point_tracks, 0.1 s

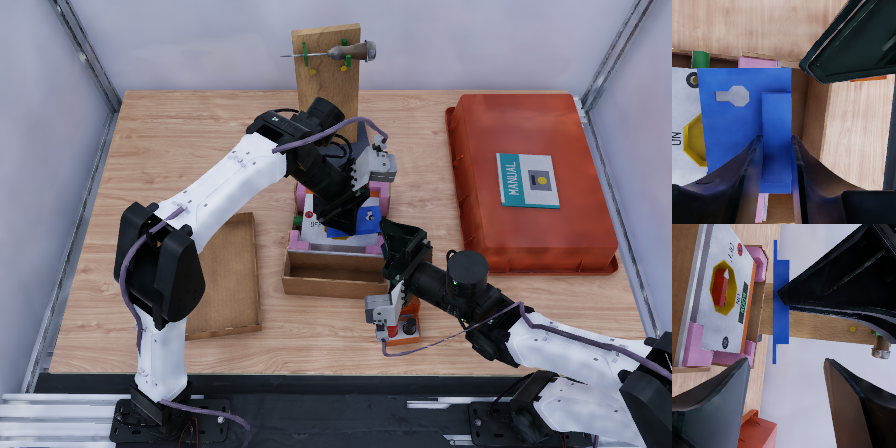R 85 27 891, -78 -40 48, -12 -66 -74, 56. L 28 -1 911, 67 49 56, 3 74 -67, 20. Camera 947, -1 -51 -86
0: (447.3, 270.9, 0.833)
1: (386.7, 253.5, 0.919)
2: (384.4, 225.4, 0.862)
10: (304.2, 187.1, 0.843)
11: (352.7, 231.7, 0.897)
12: (351.6, 215.1, 0.924)

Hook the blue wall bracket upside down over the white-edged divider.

0: (447.3, 270.9, 0.833)
1: (386.7, 253.7, 0.919)
2: (384.4, 225.2, 0.862)
10: (303.9, 186.5, 0.842)
11: (352.5, 226.6, 0.903)
12: (352.0, 218.1, 0.916)
